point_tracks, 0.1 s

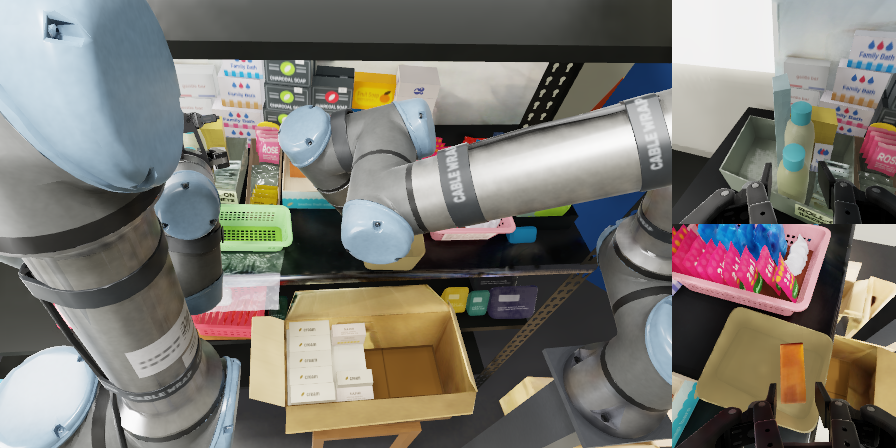R 86 9 806, 41 41 81, 37 74 -56, 40. L -275 -124 786, -32 -34 89, 94 -23 25, 47. Camera 725, 6 -62 -78
0: (358.0, 199.5, 0.709)
1: (374.7, 217.2, 0.823)
2: (388.4, 241.0, 0.789)
10: (186.6, 171.6, 0.679)
11: (204.8, 153.2, 0.794)
12: (167.3, 160.2, 0.778)

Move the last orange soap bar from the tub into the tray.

0: (359.8, 207.4, 0.731)
1: (376.1, 223.4, 0.845)
2: (389.6, 246.9, 0.811)
10: (186.6, 171.6, 0.679)
11: (204.6, 153.2, 0.794)
12: (167.5, 160.2, 0.778)
